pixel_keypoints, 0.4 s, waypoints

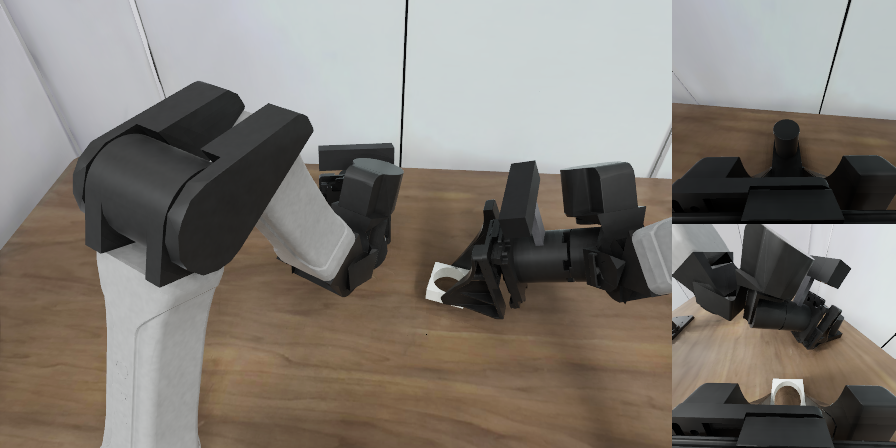R 150 77 655, -84 8 54, 35 -67 65, 45. L 24 -4 779, -4 -38 92, 100 -4 2, 41. Camera 558, -5 -71 -70

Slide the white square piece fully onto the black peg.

R697552476592560488595542443 L468584435507522428494518437
